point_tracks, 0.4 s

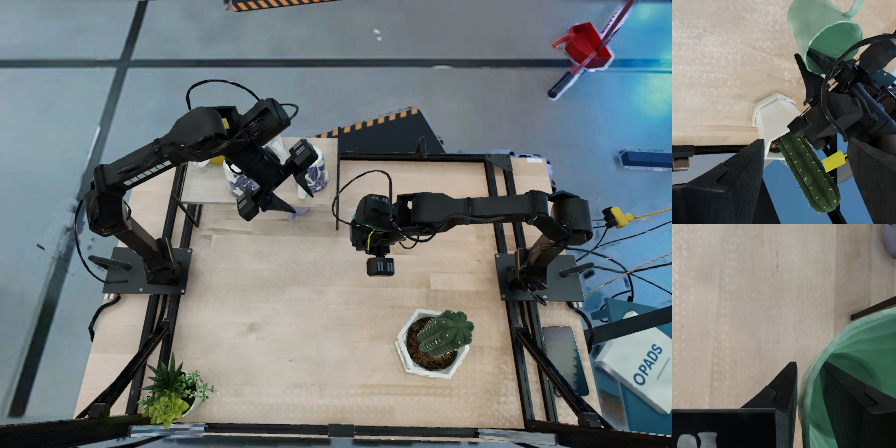R 67 43 960, -44 25 86, -4 -97 26, 12. L -71 -46 799, 60 52 61, 74 -64 -18, 44. Camera 1037, 0 -40 -92
0: (391.3, 230.3, 0.857)
1: (364.0, 248.4, 0.956)
2: (363.3, 235.4, 0.964)
10: (258.3, 165.0, 0.725)
11: (312.5, 191.0, 0.793)
12: (289.3, 211.8, 0.804)

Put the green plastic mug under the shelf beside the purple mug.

0: (390.4, 250.0, 0.793)
1: (360.7, 258.5, 0.898)
2: (359.0, 249.8, 0.899)
10: (258.2, 165.0, 0.726)
11: (312.6, 190.9, 0.793)
12: (289.2, 211.9, 0.804)
